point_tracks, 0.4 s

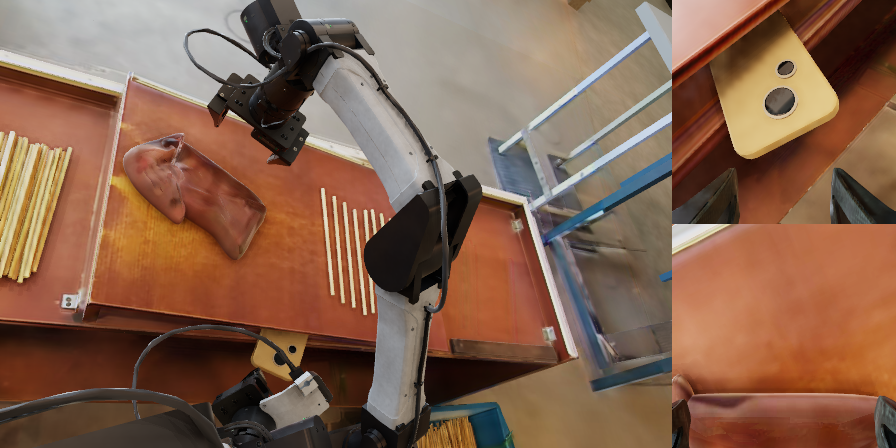R -136 -130 773, -48 29 83, 79 56 26, 92. L -101 232 719, 1 -23 97, 54 82 19, 47. Camera 728, 47 -48 -75
0: (277.3, 99.4, 0.674)
1: (215.4, 115.5, 0.758)
2: (276.8, 160.0, 0.788)
10: (249.2, 443.0, 0.602)
11: (277.4, 406.0, 0.725)
12: (250.8, 369.9, 0.713)

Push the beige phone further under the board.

0: (277.4, 99.5, 0.674)
1: (215.3, 115.4, 0.758)
2: (277.0, 160.2, 0.788)
10: (242.1, 451.8, 0.609)
11: (274.3, 411.0, 0.728)
12: (269.0, 386.1, 0.721)
